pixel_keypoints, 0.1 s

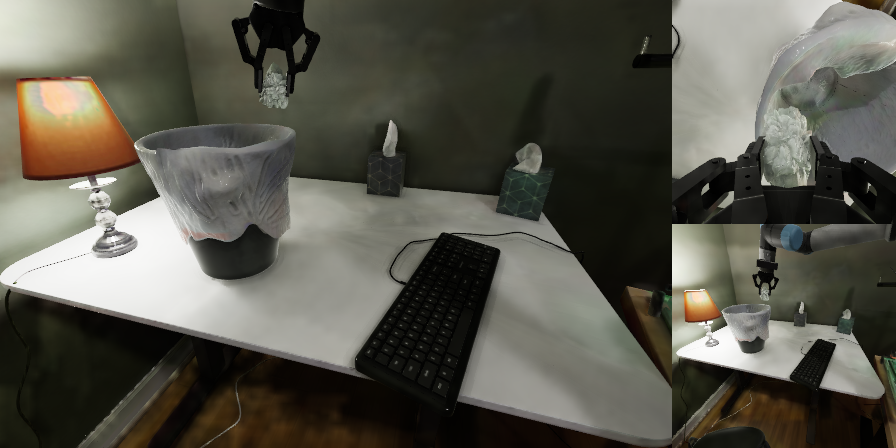R -104 -240 538, -17 78 60, -98 -6 -20, 36. Camera 389, 0 -90 -44

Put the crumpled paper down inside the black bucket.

R436157479438289475425285488
